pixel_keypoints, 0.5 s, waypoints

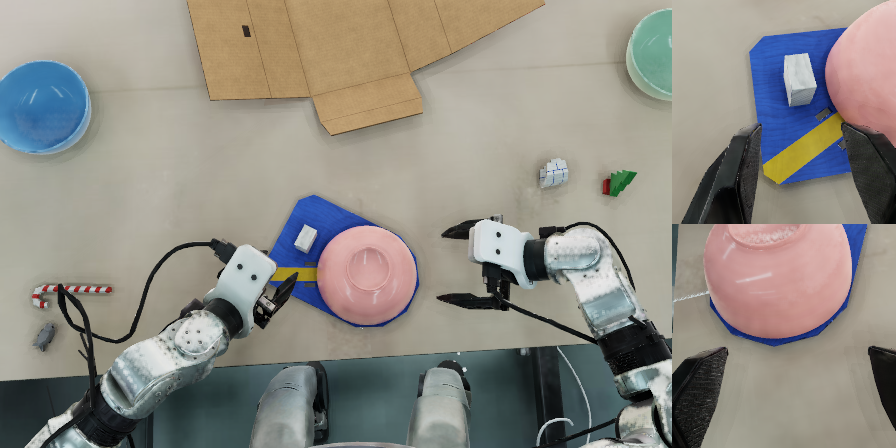R 143 55 784, -81 10 58, 13 -93 34, 79. L -73 55 778, 48 -48 73, 81 56 -17, 45. Camera 826, 0 -22 -98

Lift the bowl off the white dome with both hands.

R693557505603629513601511501 L370645501466629486431546493
